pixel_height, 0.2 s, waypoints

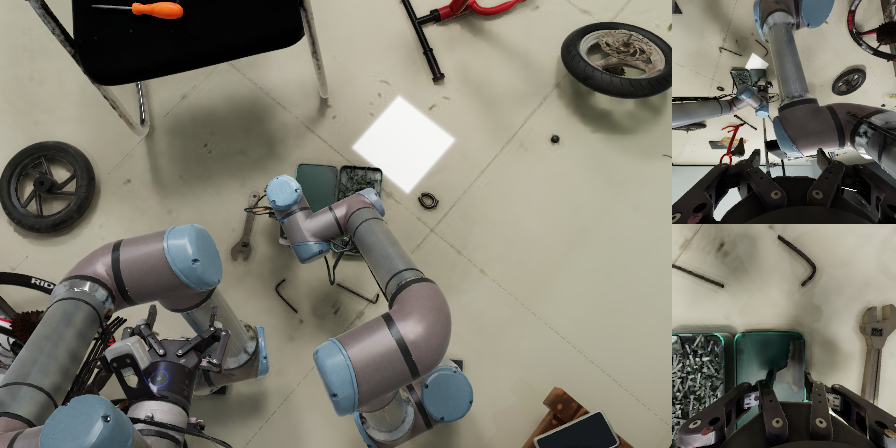R -162 1413 299, 0 100 0, -99 0 12, 50. L -269 815 38, -4 59 81, -99 -11 3, 88. Camera 1439, -4 98 20, 100 4 0

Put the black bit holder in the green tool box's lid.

R300222032500500500511 L185309623
